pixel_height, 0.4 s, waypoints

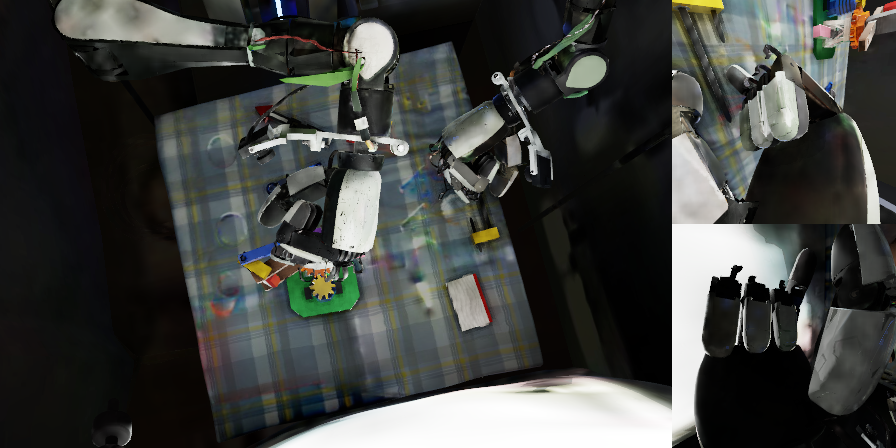R -70 833 153, -46 88 -13, -26 1 96, 21, tips 39 99 71, 40 52 76, 22 77 8, 37 76 -6, 51 75 -20. L 221 1086 270, 7 97 -25, -97 0 -26, 26, tips 45 -95 68, 42 -42 69, 27 -70 9, 41 -69 -5, 55 -66 -17. Camera 1104, 0 98 20, 100 0 0

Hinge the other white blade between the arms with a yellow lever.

R275237267500500500507t500500500i500501500 L480192013500499500506t500501500i500500500
